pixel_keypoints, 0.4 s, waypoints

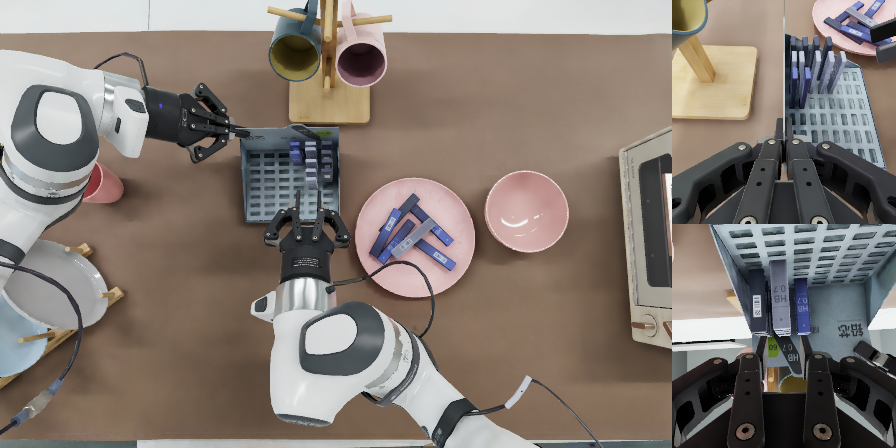R -46 -42 736, 0 -81 58, -100 -3 -5, 31. L -161 -156 748, 77 6 63, 2 99 -12, 3. Camera 854, 0 -12 -99

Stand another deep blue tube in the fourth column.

R511538444521473492494468487 L335341504405372505405358505
